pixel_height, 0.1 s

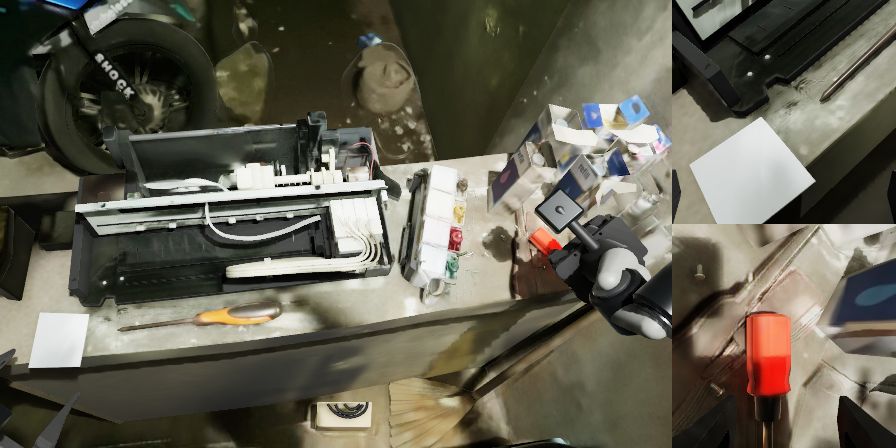R 381 631 308, 6 78 62, 70 -48 54, 44. L -315 650 113, 36 39 85, 81 31 -49, 89. Camera 713, 6 88 46, 100 -7 0

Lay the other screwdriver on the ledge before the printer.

R567249073498499500501 L039380063500500500500
